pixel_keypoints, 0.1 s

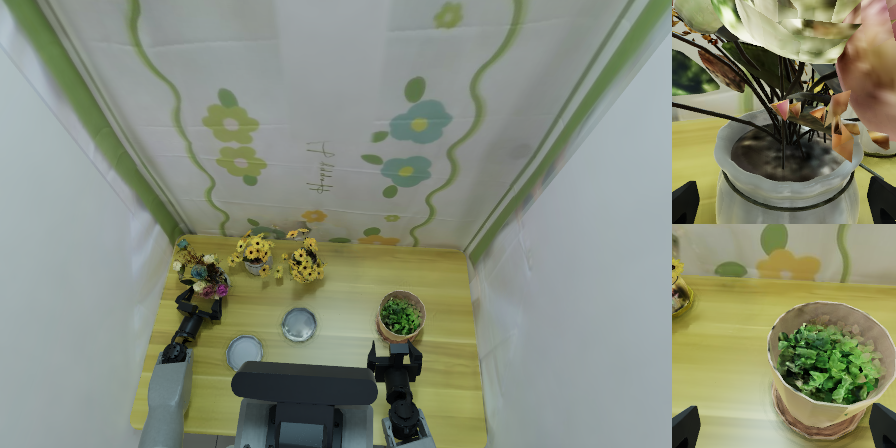R 145 317 1106, -2 -57 82, 100 -1 2, 89. L -404 208 1325, 29 -83 48, 96 26 -12, 88. Camera 1323, 2 -49 -87

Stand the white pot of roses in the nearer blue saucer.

R561740500532680500576680500 L357648503391603503357587504
